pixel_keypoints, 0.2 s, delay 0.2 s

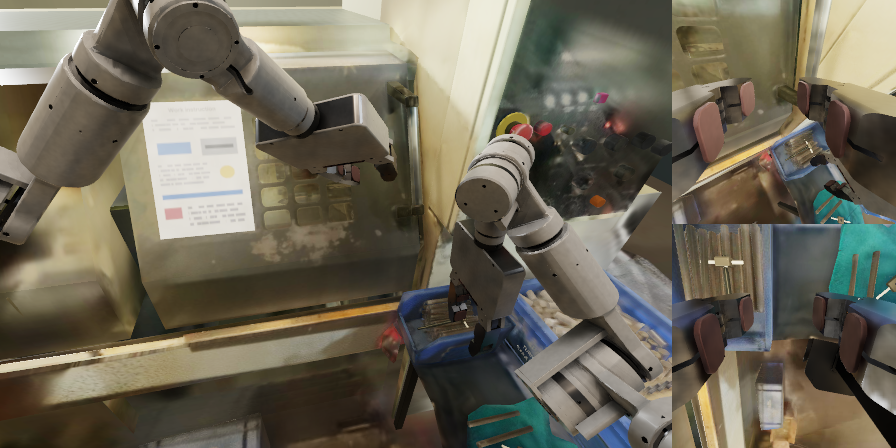R 300 248 734, 13 77 62, 18 60 -78, 76. L 72 -100 645, 39 9 91, 92 -4 -39, 60. Base. Camera 806, 0 -80 -60

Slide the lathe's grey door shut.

done
